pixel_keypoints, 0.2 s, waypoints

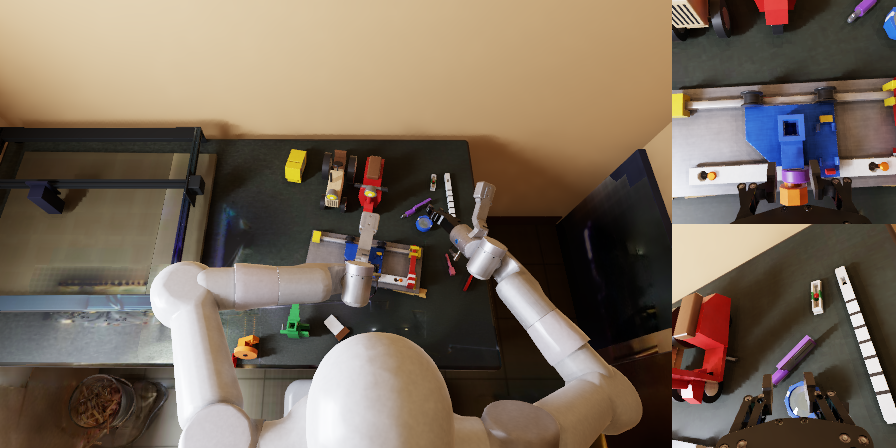R 277 -36 1222, -25 -45 86, 88 26 39, 29. L 69 107 1173, 9 -7 99, 99 15 -8, 31. Camera 1191, 0 -42 -91

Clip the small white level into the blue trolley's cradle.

R616496513591466517604471512 L524572500536562500515557500
